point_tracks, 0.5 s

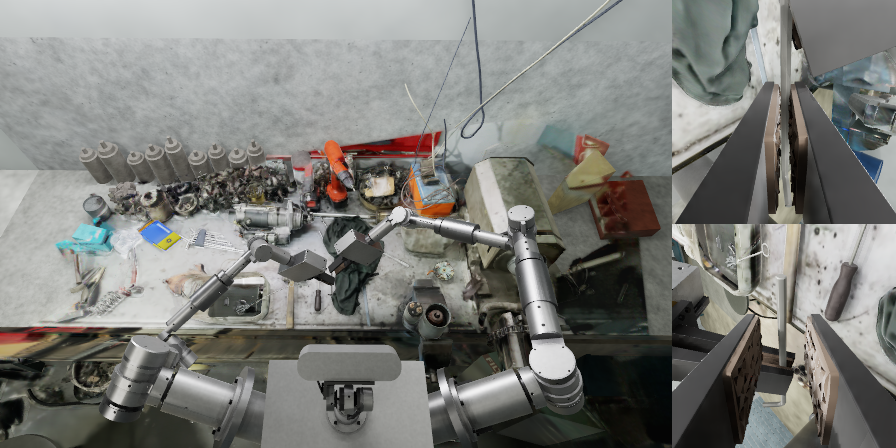R -4 153 1337, -68 61 40, 68 31 67, 20. L -21 190 1323, 74 44 50, 66 -34 -67, 3. Camera 1373, 0 -56 -83
0: (359.7, 248.3, 1.288)
1: (330.7, 267.5, 1.323)
2: (338.8, 270.4, 1.350)
10: (301.9, 266.6, 1.263)
11: (332.1, 279.6, 1.316)
12: (327.7, 281.2, 1.331)

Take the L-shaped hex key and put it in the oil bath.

0: (371.2, 241.8, 1.274)
1: (338.1, 260.7, 1.298)
2: (353.9, 265.5, 1.352)
10: (287.0, 261.9, 1.245)
11: (316.5, 276.6, 1.303)
12: (312.6, 277.3, 1.317)
